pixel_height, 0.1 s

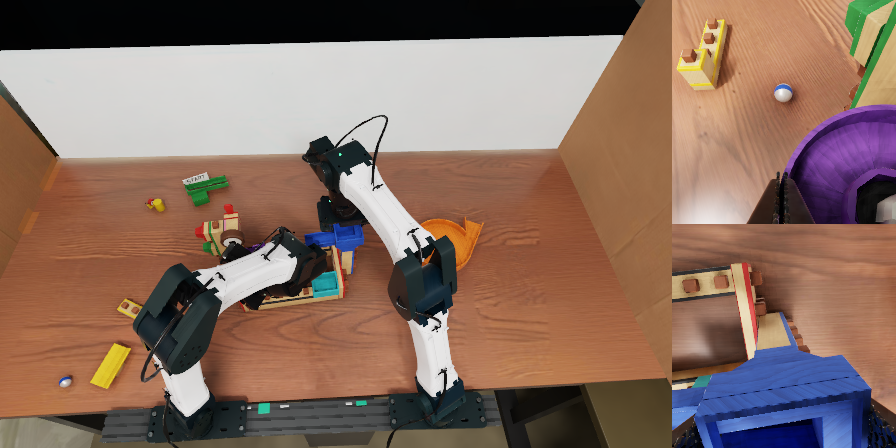R 25 764 517, 9 99 14, 99 -11 12, 65. L -223 825 401, -74 60 29, 43 9 90, 4. Camera 964, 0 83 56, 100 0 0

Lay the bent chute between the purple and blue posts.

R347224202500500500459 L234284143499500500496
